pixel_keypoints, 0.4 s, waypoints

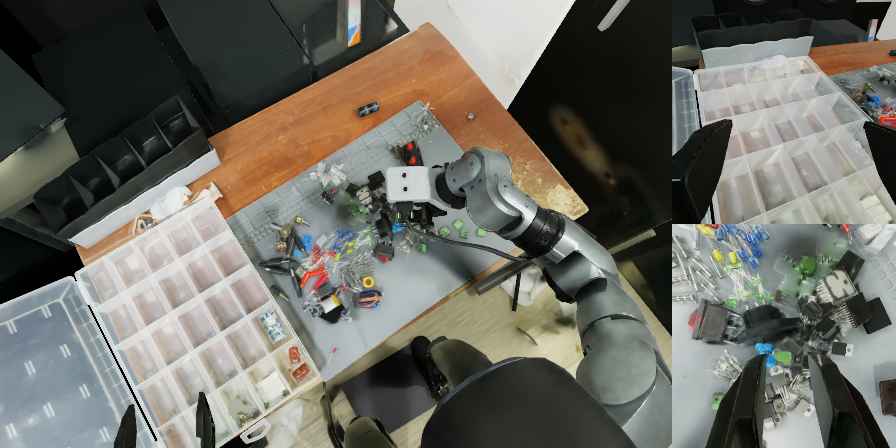R 108 -22 737, -48 27 83, -1 -95 30, 25. L -204 222 555, -14 -84 52, 98 -18 -2, 82. Camera 748, -1 -30 -96

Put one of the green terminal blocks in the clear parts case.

R615453539566510533564468535
